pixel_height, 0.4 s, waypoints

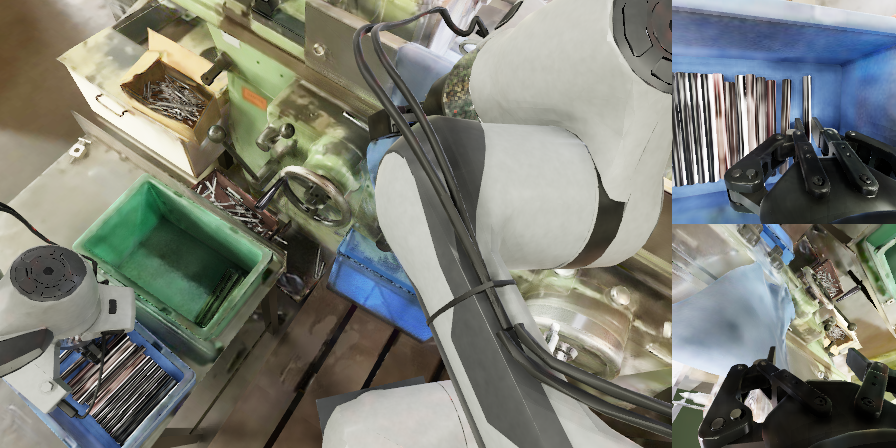R 146 447 344, -12 88 46, -97 -2 -22, 87. L -361 826 133, -28 96 -7, -78 -19 60, 17. Camera 848, 10 90 42, 99 -11 0

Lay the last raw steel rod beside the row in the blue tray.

R414127401500500500501 L080345021501501498501
